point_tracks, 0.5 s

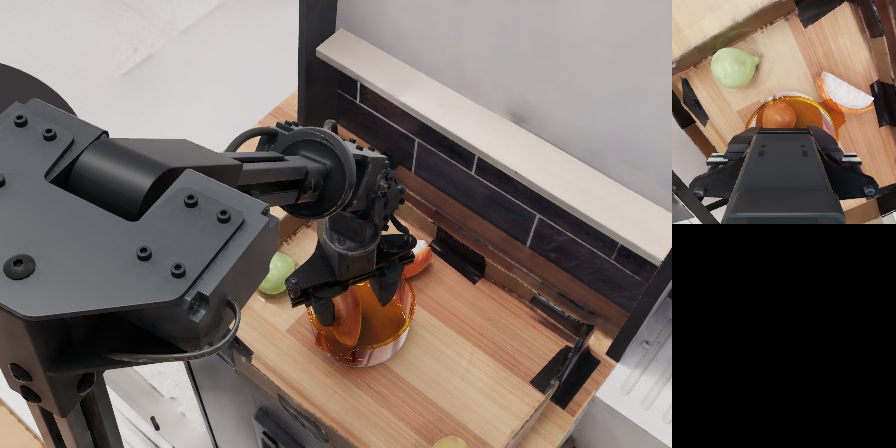R 12 57 661, 1 55 83, 92 -32 21, 40. Camera 619, 0 -57 -82
0: (353.5, 209.9, 0.561)
1: (316.1, 310.8, 0.655)
2: (386.8, 284.5, 0.667)

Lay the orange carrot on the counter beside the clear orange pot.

0: (359.4, 222.7, 0.574)
1: (321.1, 319.4, 0.667)
2: (390.9, 294.5, 0.680)
